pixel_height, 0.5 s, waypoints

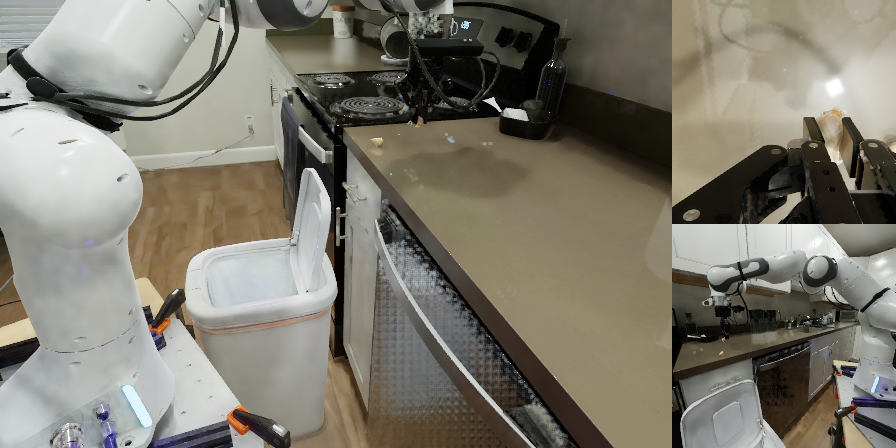R 192 281 990, -1 100 -1, -98 -1 -21, 18. Camera 359, 0 49 87, 100 0 0

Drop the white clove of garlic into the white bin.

R344118083495499498482
